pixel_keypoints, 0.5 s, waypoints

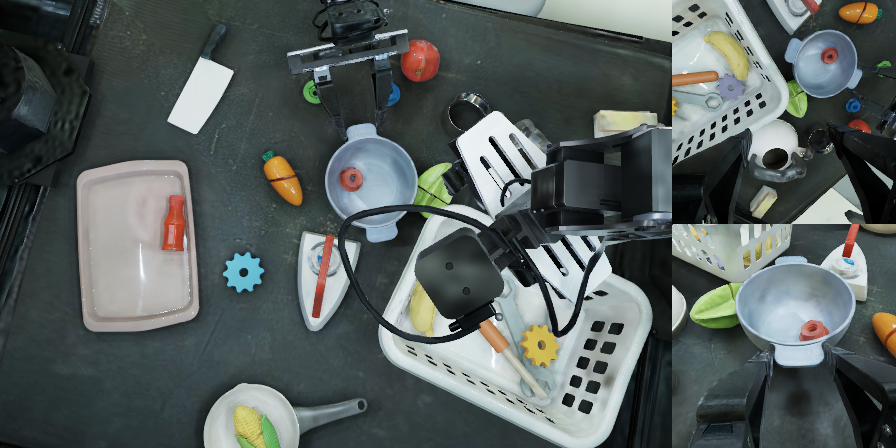R 32 -126 730, 19 96 22, -98 21 -4, 39. L 131 -6 518, -23 10 97, -59 -80 -6, 59. Camera 753, 1 -16 -99

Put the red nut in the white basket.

R507213500544350500504361500 L623436692567397657573513645
